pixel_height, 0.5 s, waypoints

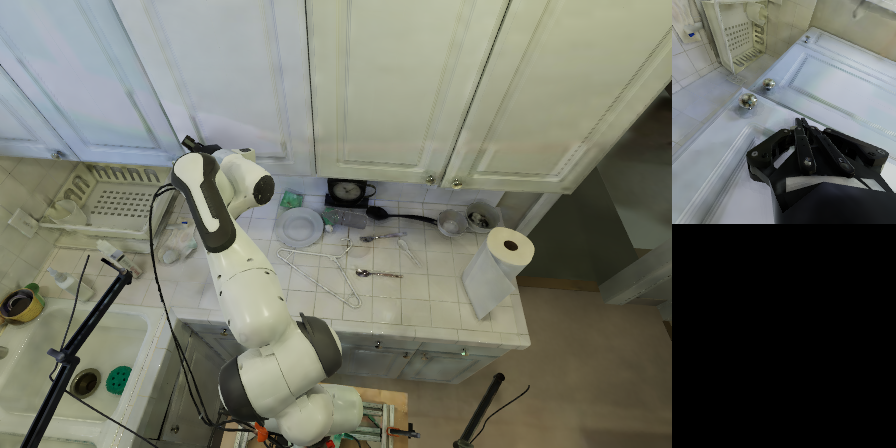R -410 673 729, -72 20 66, -41 -90 -17, 1. Camera 1291, 0 82 57, 100 0 0

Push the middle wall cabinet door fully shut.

R191149591496504500501
